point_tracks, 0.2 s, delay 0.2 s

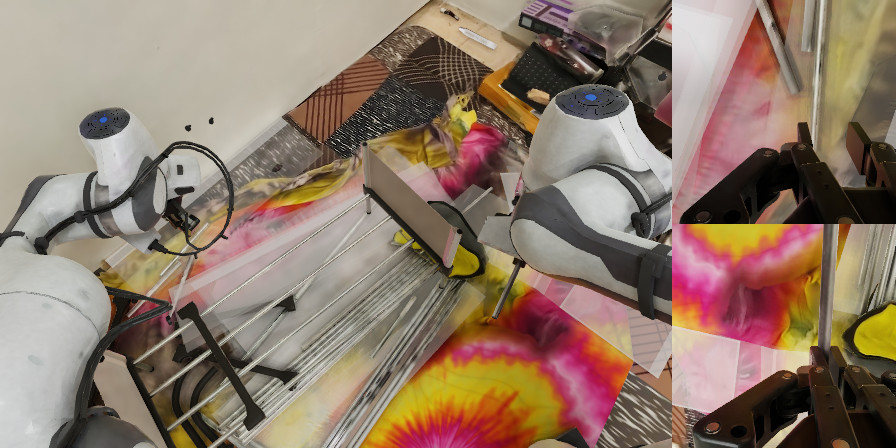R 318 59 736, 14 56 81, -83 -38 41, 8. L -323 7 905, 0 44 90, -84 -49 24, 32. Camera 890, 0 -44 -90
0: (538.4, 218.3, 0.639)
1: (529.7, 261.9, 0.731)
2: (513.4, 255.2, 0.742)
10: (161.8, 199.1, 0.797)
11: (173.7, 221.2, 0.911)
12: (192.1, 233.2, 0.899)

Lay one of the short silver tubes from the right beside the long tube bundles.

0: (540.9, 262.4, 0.602)
1: (529.7, 300.7, 0.696)
2: (517.6, 294.6, 0.704)
10: (165.2, 196.2, 0.801)
11: (176.7, 218.7, 0.915)
12: (194.9, 230.9, 0.902)
